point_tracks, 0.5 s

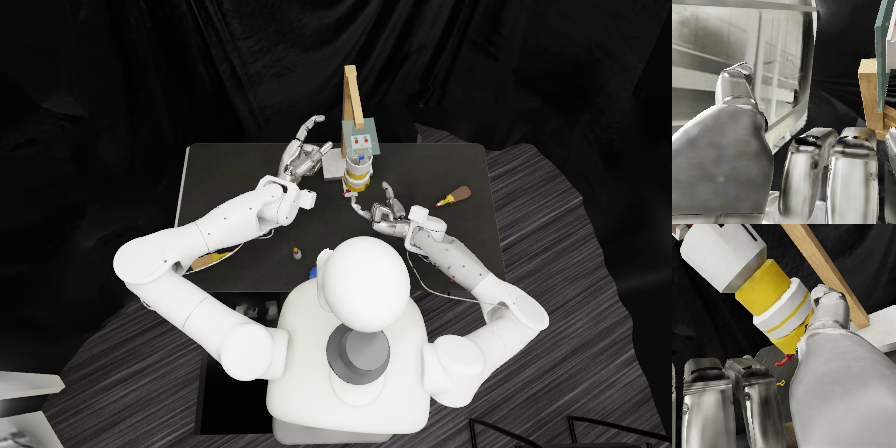R 104 -102 1100, -39 -92 0, 92 -39 5, 90, tips -55 -50 201, -53 -156 200, -17 -80 100, 3 -81 93, 21 -87 83. L -19 -217 906, 88 -39 -27, -16 -77 61, 91, tips -49 53 200, -50 161 198, -13 80 100, 8 81 93, 26 87 83. Camera 1275, 1 -35 -94
0: (385.8, 226.7, 1.100)
1: (353.6, 197.3, 1.097)
2: (386.9, 183.2, 1.102)
3: (-0.055, -0.050, 0.201)
4: (-0.053, -0.156, 0.200)
5: (-0.017, -0.080, 0.100)
6: (0.003, -0.081, 0.093)
7: (0.021, -0.087, 0.083)
10: (287.5, 158.1, 0.938)
11: (325.0, 123.4, 0.940)
12: (331.6, 151.4, 0.872)
13: (-0.049, 0.053, 0.200)
14: (-0.050, 0.161, 0.198)
15: (-0.013, 0.080, 0.100)
16: (0.008, 0.081, 0.093)
17: (0.026, 0.087, 0.083)

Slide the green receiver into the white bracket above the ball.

0: (388.5, 227.3, 1.112)
1: (354.2, 200.9, 1.108)
2: (387.8, 183.9, 1.083)
3: (-0.055, -0.051, 0.201)
4: (-0.053, -0.155, 0.200)
10: (287.5, 158.0, 0.938)
11: (325.0, 123.1, 0.941)
12: (331.6, 151.7, 0.871)
13: (-0.049, 0.054, 0.200)
